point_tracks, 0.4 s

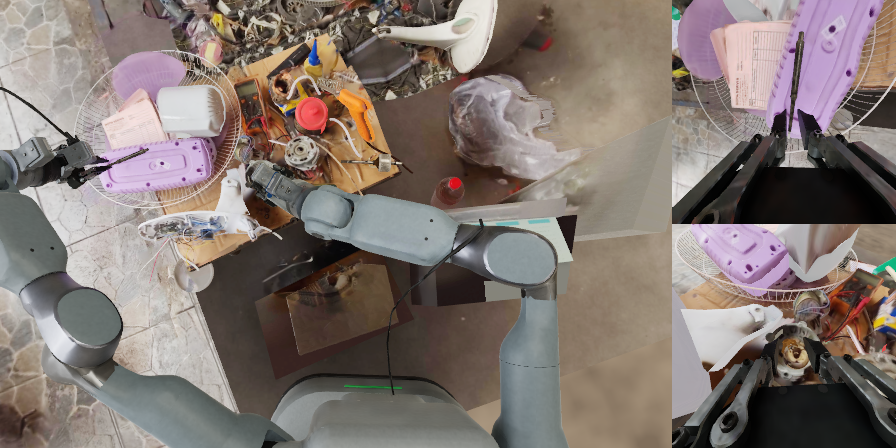R -188 -116 1049, -57 -32 75, 52 -86 2, 37. L -532 -138 999, 26 -18 95, 47 88 4, 15. Camera 1055, 0 -17 -99
0: (282.2, 189.2, 0.958)
1: (252.7, 186.2, 1.048)
2: (264.7, 166.4, 1.049)
10: (61.7, 167.4, 0.885)
11: (110.2, 171.3, 1.000)
12: (102.9, 157.9, 0.998)

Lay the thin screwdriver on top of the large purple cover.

0: (283.3, 190.0, 0.950)
1: (253.4, 187.0, 1.040)
2: (265.7, 166.8, 1.041)
10: (58.0, 168.5, 0.877)
11: (107.5, 172.5, 0.992)
12: (99.8, 158.6, 0.990)
